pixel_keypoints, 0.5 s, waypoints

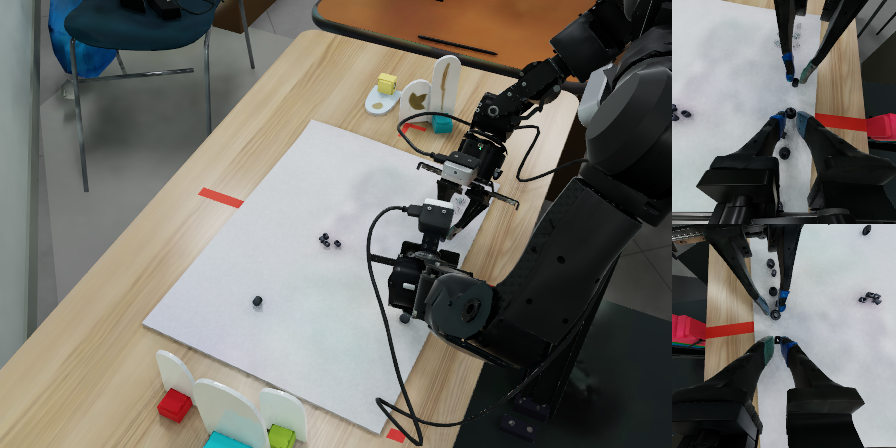R 167 16 1120, -40 92 5, -85 -39 37, 7. L 145 56 1095, 24 -10 97, 95 21 -21, 14. Camera 870, 0 -69 -73

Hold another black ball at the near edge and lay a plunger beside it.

R640409499614520501602512499 L587578510604561510591557508
